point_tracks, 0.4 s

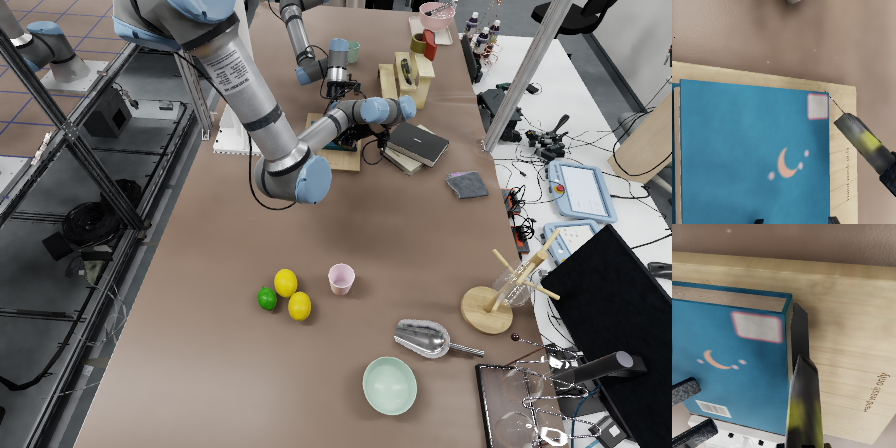R 8 -322 1323, -72 17 68, -12 93 -36, 27. L -10 -394 1408, -7 98 20, -3 19 -98, 47. Camera 997, 3 -57 -82
0: (362.2, 128.4, 1.241)
1: (338.8, 134.4, 1.331)
2: (337.4, 144.8, 1.314)
10: (335.7, 96.0, 1.384)
11: (333.2, 126.3, 1.375)
12: (333.8, 127.6, 1.441)

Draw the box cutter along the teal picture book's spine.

0: (352.9, 127.9, 1.241)
1: (329.7, 136.9, 1.326)
2: (329.0, 141.3, 1.319)
10: (335.7, 96.1, 1.387)
11: (333.3, 126.4, 1.378)
12: (333.9, 127.7, 1.443)
